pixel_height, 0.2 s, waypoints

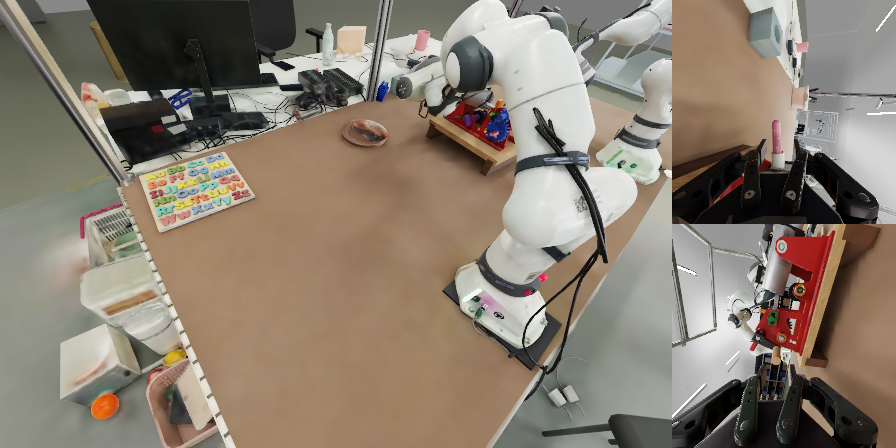R 863 518 1084, -68 5 -73, -10 98 17, 41. L 483 498 1204, 64 27 72, 14 -96 24, 48. Camera 669, 5 76 65, 100 -7 0

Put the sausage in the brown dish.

R537114151500500500499 L441091164499500501501
